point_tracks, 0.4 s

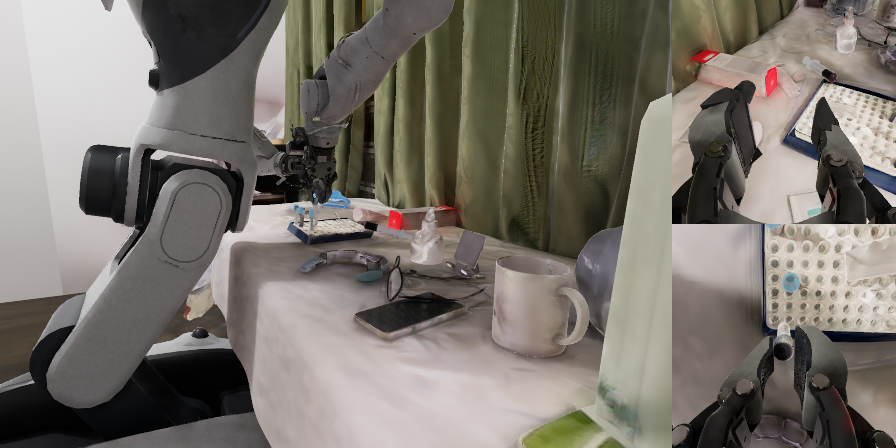R -50 -61 1025, -13 84 53, 92 -9 37, 14. L -45 -173 1276, 75 13 -65, -66 14 -74, 37. Camera 259, 0 -98 -21
0: (320.7, 153.5, 0.961)
1: (308.7, 199.6, 1.019)
2: (321.8, 198.6, 1.031)
10: (294.0, 165.2, 1.354)
11: (314.8, 167.1, 1.255)
12: (327.6, 166.4, 1.297)

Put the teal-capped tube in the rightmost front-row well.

0: (318.2, 159.7, 0.959)
1: (308.7, 205.2, 1.019)
2: (316.5, 204.6, 1.026)
10: (294.0, 165.2, 1.354)
11: (314.7, 167.1, 1.255)
12: (327.7, 166.4, 1.298)
